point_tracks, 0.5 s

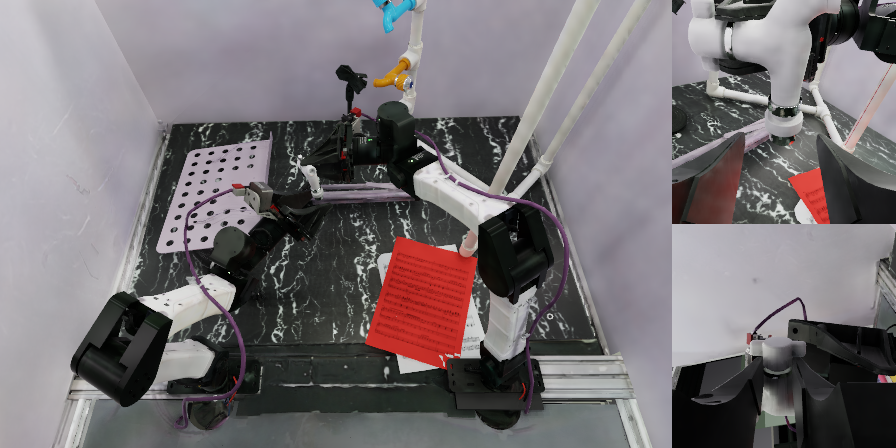R -56 -118 817, -99 3 11, 10 67 74, 21. L -40 -50 840, 68 -73 10, 61 48 -63, 53. Camera 949, -2 -52 -86
0: (368.2, 162.1, 0.804)
1: (306.4, 156.5, 0.802)
2: (309.5, 172.5, 0.832)
10: (276.1, 242.7, 0.828)
11: (327.2, 207.9, 0.817)
12: (306.5, 192.0, 0.863)

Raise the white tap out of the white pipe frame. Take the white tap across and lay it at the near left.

0: (368.0, 162.6, 0.806)
1: (307.3, 161.3, 0.813)
2: (308.8, 169.1, 0.827)
10: (277.4, 238.0, 0.826)
11: (328.6, 203.1, 0.814)
12: (307.3, 186.9, 0.859)
